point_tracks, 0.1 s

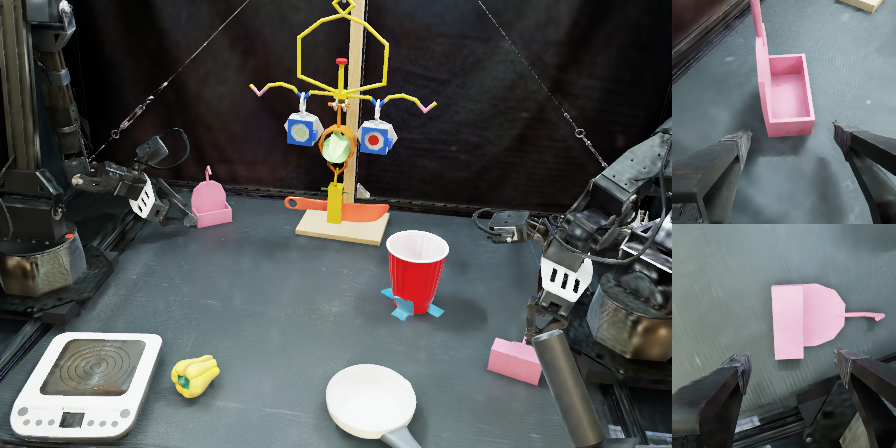R 278 139 872, -27 79 56, 43 -42 80, 62. L -297 -23 1259, 75 27 60, 46 44 -77, 62. Camera 618, 4 -88 -47
0: (578.4, 258.8, 0.805)
1: (531.3, 341.1, 0.839)
2: (541.9, 308.5, 0.905)
10: (130.6, 194.1, 1.187)
11: (193.1, 221.3, 1.228)
12: (181.9, 203.7, 1.291)

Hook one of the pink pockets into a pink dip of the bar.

0: (578.4, 258.7, 0.805)
1: (531.3, 341.1, 0.839)
2: (541.8, 308.4, 0.905)
10: (136.1, 196.3, 1.193)
11: (198.2, 223.2, 1.234)
12: (186.6, 205.5, 1.298)
